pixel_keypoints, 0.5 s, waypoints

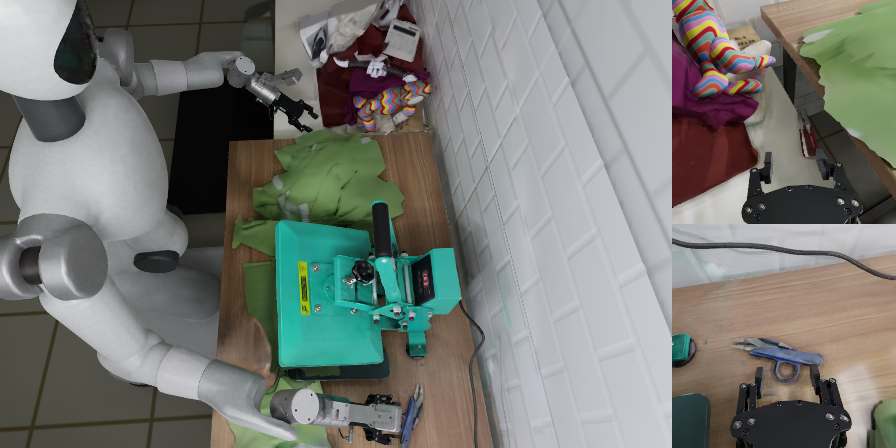R 121 420 923, 78 34 52, -8 89 -45, 56. L -82 -326 1375, 79 48 38, -28 84 -46, 53. Camera 1054, 0 -46 -89

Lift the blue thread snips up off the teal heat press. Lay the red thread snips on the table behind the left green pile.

R513783502556764500555817503 L444334523472377524478355521
